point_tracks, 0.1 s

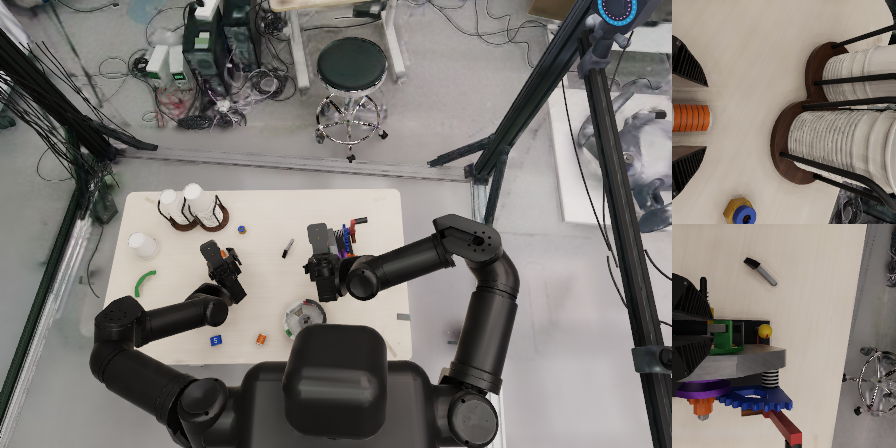R -40 97 1145, -9 -13 99, 98 -17 7, 12. L -384 106 1338, -36 -30 88, 86 -47 19, 46. Camera 1288, -1 -38 -93
0: (324.6, 267.8, 1.026)
1: (316.5, 258.7, 1.144)
2: (327.4, 256.7, 1.146)
10: (225.4, 270.2, 1.232)
11: (230.4, 250.9, 1.344)
12: (212.3, 260.5, 1.332)

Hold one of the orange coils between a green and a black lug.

0: (324.6, 267.7, 1.026)
1: (318.5, 258.3, 1.144)
2: (325.4, 257.0, 1.146)
10: (225.5, 269.3, 1.238)
11: (230.6, 250.1, 1.350)
12: (212.3, 259.8, 1.338)
